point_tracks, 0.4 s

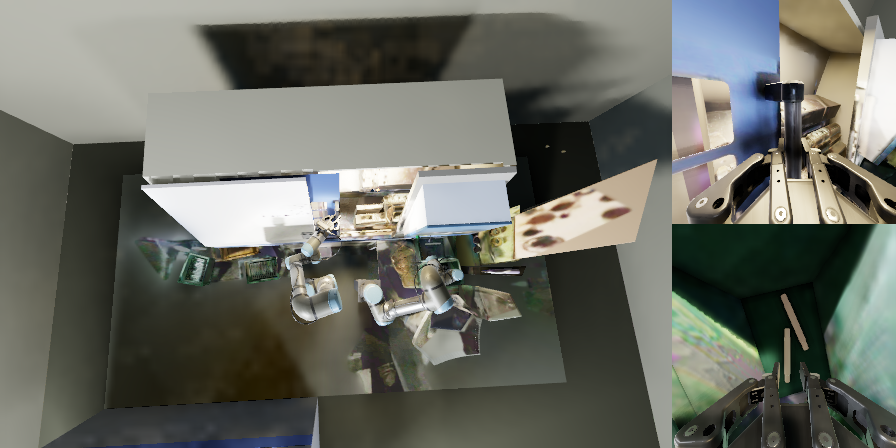R 824 395 2101, -1 16 99, 14 -98 16, 34. L 10 -51 1704, 61 -69 39, 79 52 -31, 28. Camera 2226, 0 -16 -99
0: (447.1, 274.5, 1.983)
1: (440.4, 277.6, 2.097)
2: (441.0, 270.7, 2.106)
10: (325.9, 229.2, 1.657)
11: (340.6, 217.9, 1.696)
12: (334.7, 214.1, 1.711)

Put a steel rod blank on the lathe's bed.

0: (445.3, 274.4, 2.016)
1: (438.9, 277.5, 2.130)
2: (439.4, 270.7, 2.138)
10: (326.0, 229.2, 1.657)
11: (340.6, 217.9, 1.696)
12: (334.7, 214.1, 1.711)
